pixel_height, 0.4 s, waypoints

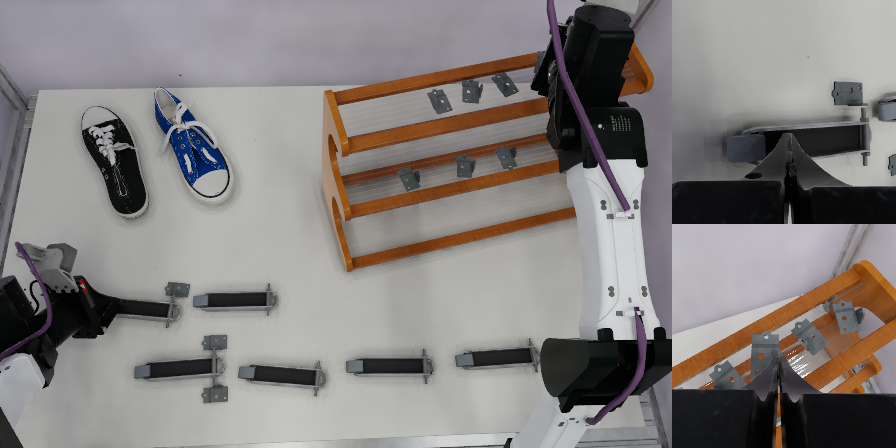R 338 643 552, 27 38 89, 96 1 -29, 2. L -338 970 292, 36 57 74, 90 -43 -10, 0. Camera 1003, 3 91 42, 100 -4 0

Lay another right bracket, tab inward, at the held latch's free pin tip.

R561054374494500500498 L117307026495499501500
